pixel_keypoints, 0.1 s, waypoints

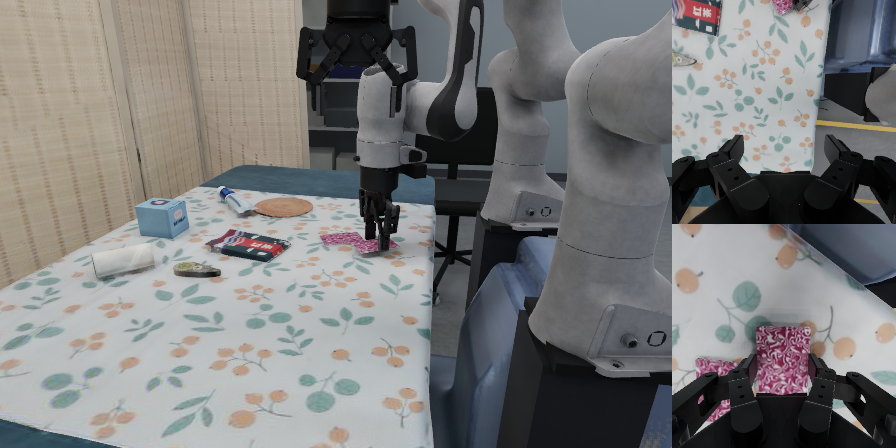R 83 29 914, 0 94 35, 36 33 -87, 53. L 26 -143 569, -1 95 33, 99 6 -15, 85. Camera 371, 0 -94 -35

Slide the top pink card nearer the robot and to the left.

R553438485543516482557533490
